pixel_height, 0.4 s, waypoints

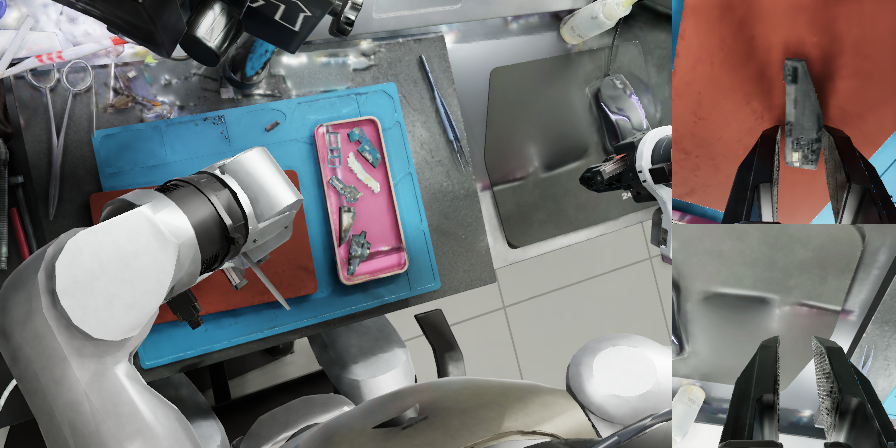R 504 612 100, 1 100 0, -90 1 -43, 17. L 106 683 34, 0 100 -1, -56 1 83, 22. Camera 702, 33 94 6, 94 -33 0

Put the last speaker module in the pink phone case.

R596175090500500500499 L208233035500500500478
